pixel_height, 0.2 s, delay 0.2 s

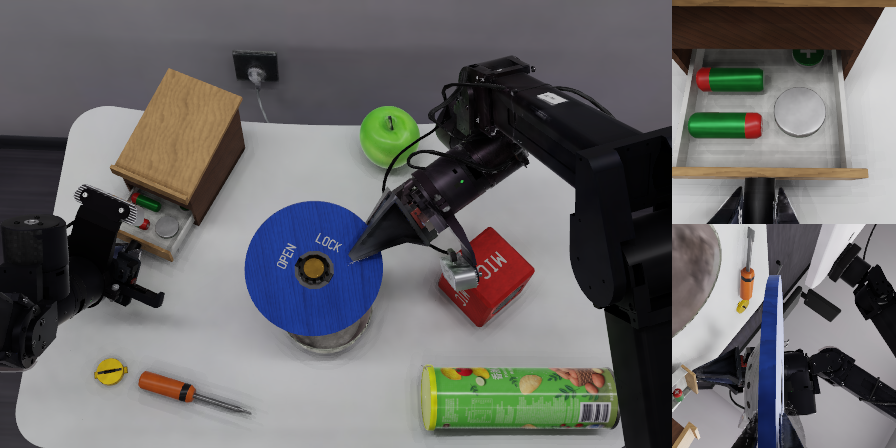R 38 714 317, -80 33 -50, 4 -80 -60, 9. L -239 837 362, 29 70 65, 91 1 -41, 14. Camera 865, 2 90 43, 100 -2 0

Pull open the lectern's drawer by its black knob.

R345258142475506495491 L114281024498500500491
